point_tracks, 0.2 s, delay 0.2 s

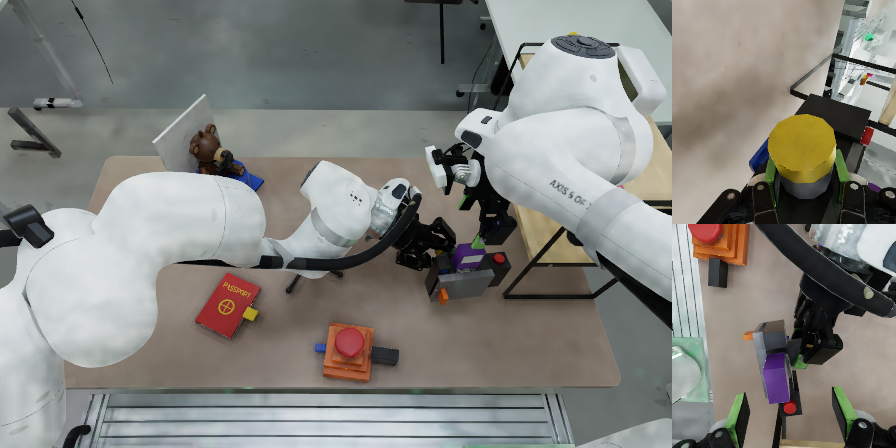R 237 4 739, -12 59 80, -10 -81 58, 76. L 238 79 871, 83 50 25, 53 -57 -63, 47. Camera 879, 2 -53 -85
0: (500.4, 180.5, 0.643)
1: (478.9, 249.2, 0.711)
2: (463.4, 204.8, 0.767)
10: (405.1, 233.4, 0.842)
11: (462.4, 253.4, 0.850)
12: (439.8, 270.0, 0.892)

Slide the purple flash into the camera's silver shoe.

0: (502.3, 187.5, 0.646)
1: (485.5, 256.1, 0.712)
2: (466.9, 211.9, 0.769)
10: (404.6, 232.9, 0.840)
11: (455.0, 258.2, 0.861)
12: (445.8, 264.9, 0.878)
